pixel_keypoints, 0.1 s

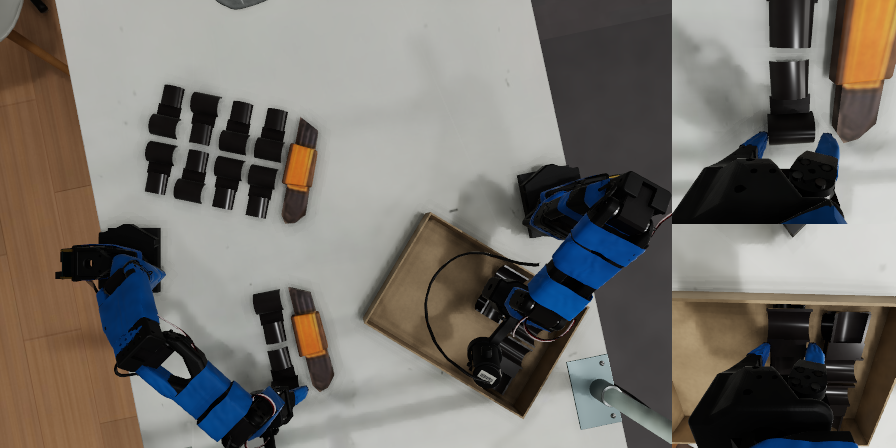R 244 106 676, 1 1 100, 87 49 -1, 40. L -83 257 684, 11 12 99, 97 -21 -8, 47. Camera 710, -1 -2 -100

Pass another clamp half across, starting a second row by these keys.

R697630496652599496674617497 L423789487464746490424758489
